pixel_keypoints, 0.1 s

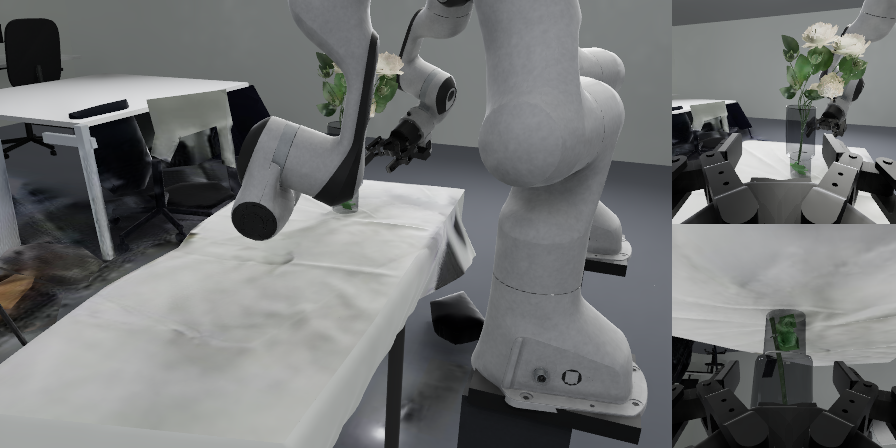R 108 -156 1625, -64 66 -38, 68 27 -68, 85. L -77 -139 1182, 13 -42 90, 99 5 -12, 72. Camera 526, 1 -94 -35

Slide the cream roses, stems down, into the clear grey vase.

R566374499525409499553420499 L448425500483395500440392500
